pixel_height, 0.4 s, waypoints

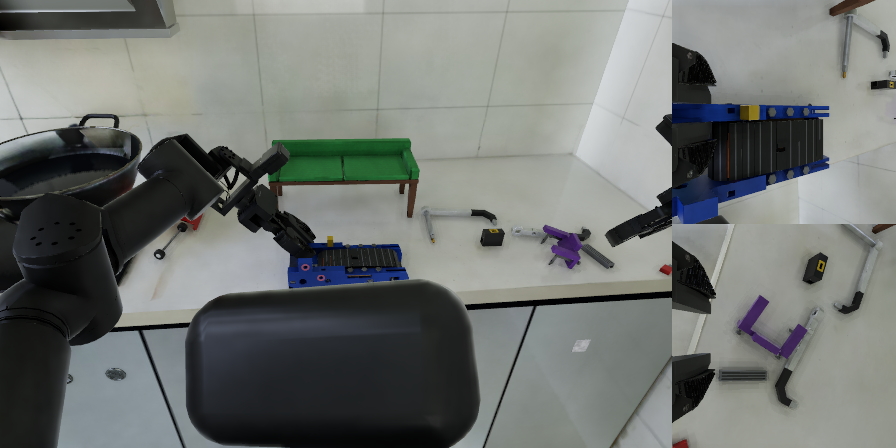R 529 443 626, -19 85 50, 93 0 36, 37. L -54 513 687, 70 71 4, 4 1 -100, 16. Camera 562, 0 55 83, 100 0 0

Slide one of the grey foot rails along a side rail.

R631252057495508499499 L310247048500500500484
